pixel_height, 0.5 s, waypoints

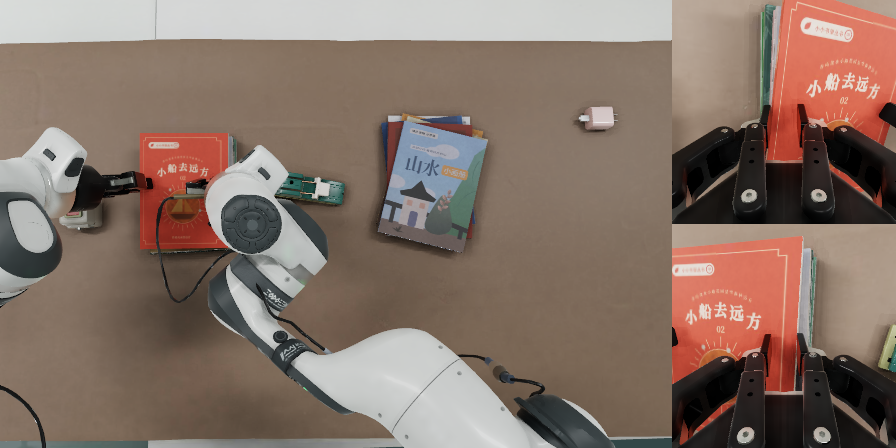R -212 797 167, -34 88 33, 94 34 8, 26. L -362 789 160, 33 92 21, 93 -36 11, 26. Camera 861, 0 99 11, 100 0 0

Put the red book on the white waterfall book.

R206188067501499507500 L163193059499503493500
